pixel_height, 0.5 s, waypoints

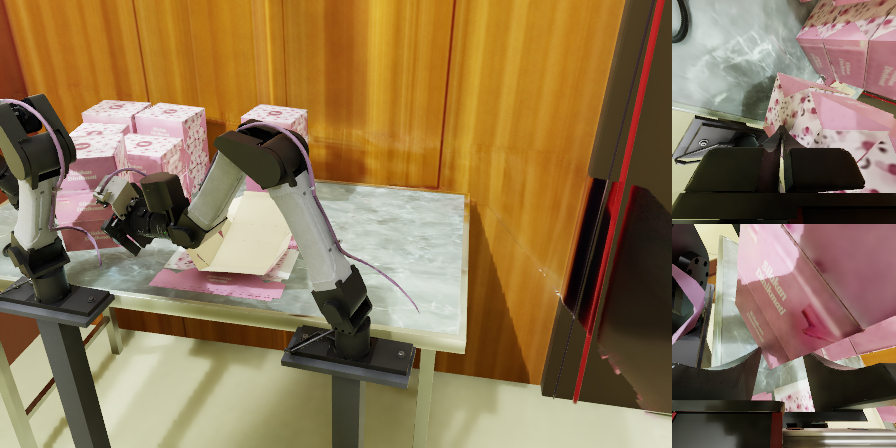R -445 648 1121, -83 19 53, 39 -49 78, 65. L -586 628 1137, 42 80 42, 70 -58 41, 0. Camera 760, 0 50 87, 100 0 0

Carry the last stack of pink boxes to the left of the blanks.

R107243074502489502499 L056235084504484491500
